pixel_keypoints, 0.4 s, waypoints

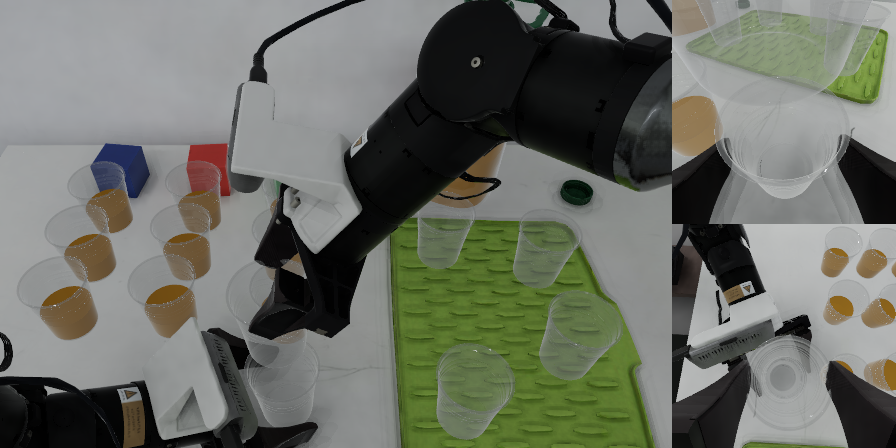R -47 48 419, -59 57 57, -3 -72 69, 58. L -52 158 521, 80 3 60, 45 64 -62, 80. Camera 511, 0 -70 -71

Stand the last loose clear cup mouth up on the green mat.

R620424515498589563526489543 L258814449422851450382704461
